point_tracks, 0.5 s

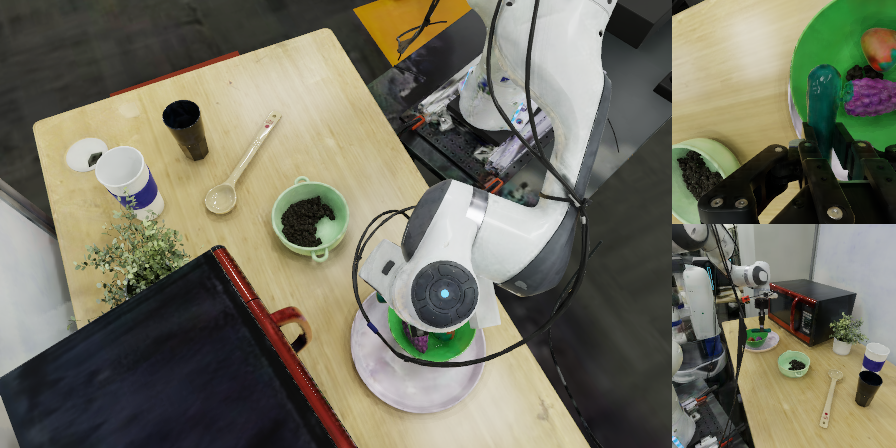R 123 119 857, 4 13 99, 14 98 -14, 21. Camera 940, -1 -45 -89
0: (416.4, 294.0, 0.739)
1: (406.0, 281.5, 0.860)
2: (409.9, 305.6, 0.855)

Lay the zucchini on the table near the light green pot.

0: (407.7, 241.7, 0.774)
1: (398.4, 244.1, 0.894)
2: (400.4, 255.1, 0.891)
